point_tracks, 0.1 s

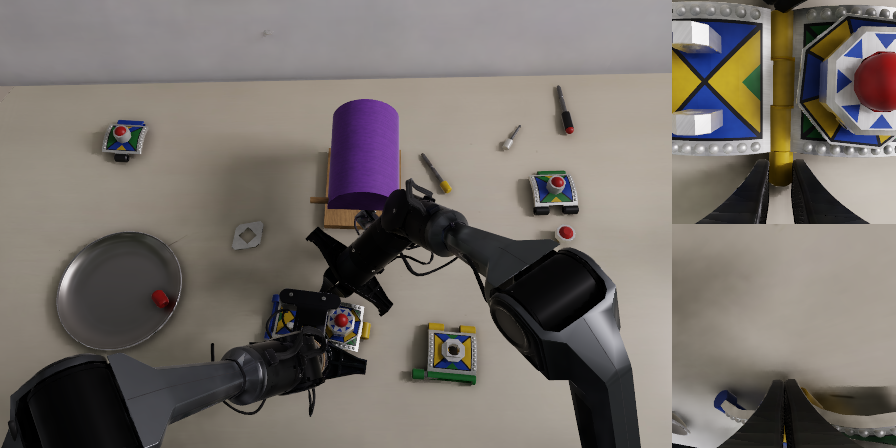R -15 109 892, -52 54 67, 70 72 -3, 0. L -36 200 850, 5 20 98, 99 13 -8, 12. Camera 872, -3 -43 -90
0: (368.3, 254.8, 0.812)
1: (322.0, 287.9, 0.892)
2: (330.7, 297.0, 0.891)
10: (303.8, 358.4, 0.732)
11: (323.0, 357.6, 0.848)
12: (301.9, 354.3, 0.851)

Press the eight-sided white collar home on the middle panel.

0: (368.7, 255.3, 0.813)
1: (322.7, 288.1, 0.894)
2: (331.5, 297.2, 0.893)
10: (303.7, 358.2, 0.732)
11: (318.9, 356.9, 0.849)
12: (305.9, 354.8, 0.850)
